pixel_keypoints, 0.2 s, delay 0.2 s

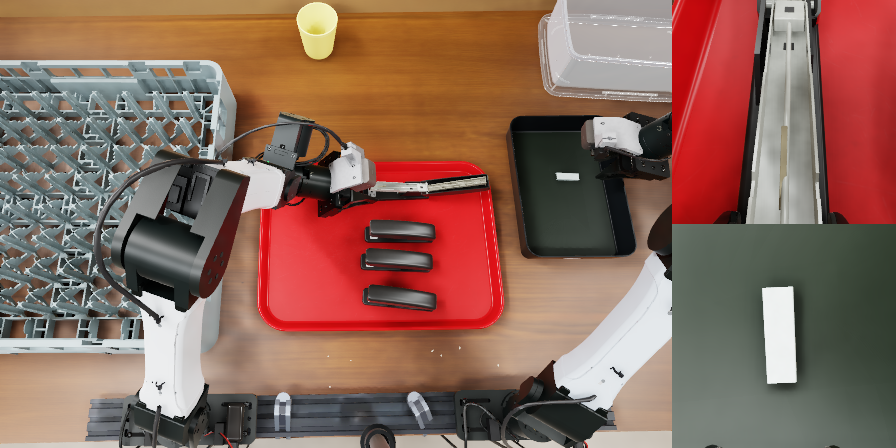R 460 -99 791, -27 28 92, 11 -94 31, 33. L 59 -58 827, 87 12 47, 4 95 -31, 29. Camera 785, 0 -31 -95

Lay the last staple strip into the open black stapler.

R819370529762436525758400524 L474440500535465504534449494
